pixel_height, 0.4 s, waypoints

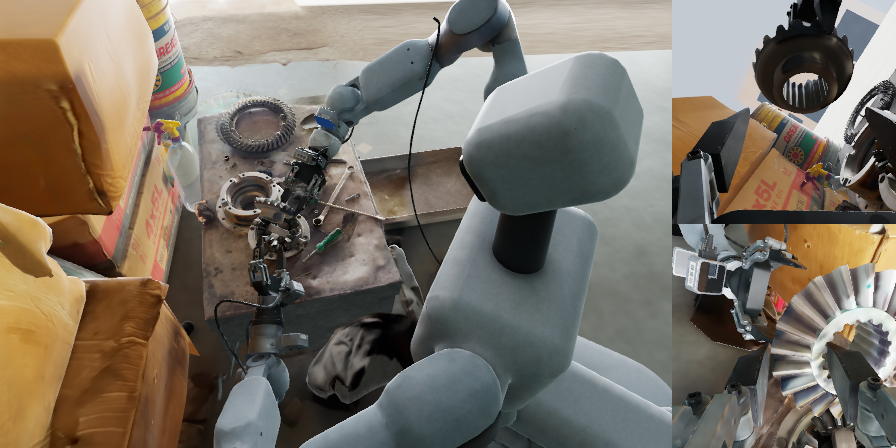R -113 788 645, -46 42 -78, -88 -6 48, 37. L -149 814 574, -2 -29 96, 45 85 27, 76. Camera 1016, 0 79 61, 100 0 0

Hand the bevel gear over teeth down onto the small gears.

R288211228500500500463 L272219216501500500499
